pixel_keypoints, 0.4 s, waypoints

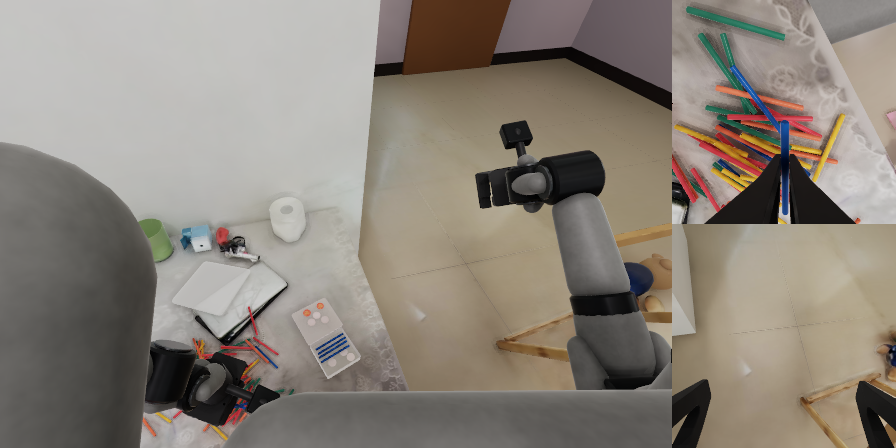R 343 -76 675, 14 -6 99, 98 -16 -15, 89. L -197 331 618, 4 68 73, -31 70 -64, 5. Base. Camera 749, 1 -70 -71

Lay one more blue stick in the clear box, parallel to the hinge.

R693439500 L445682575458725569456710563 B500500500
